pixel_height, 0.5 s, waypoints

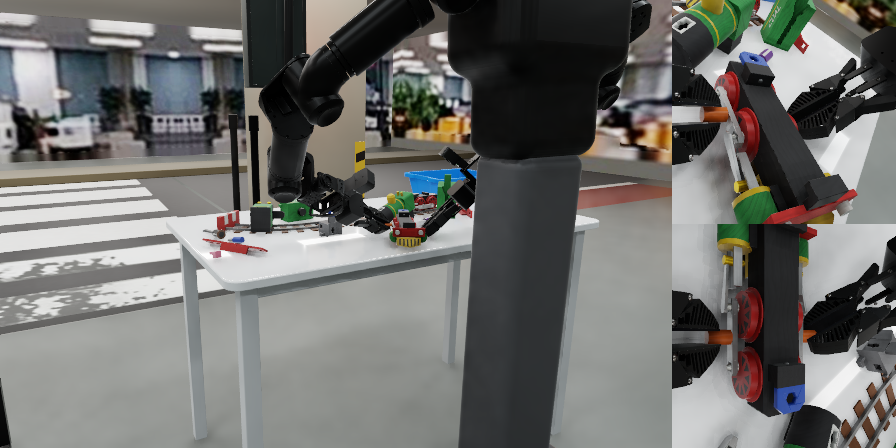R 244 321 1296, -69 72 2, 3 0 100, 13. L 130 309 1294, 74 48 47, 0 71 -71, 13. Camera 344, 0 23 97, 100 0 0

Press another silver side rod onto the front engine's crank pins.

R426229023500500500515 L385225035500500500515
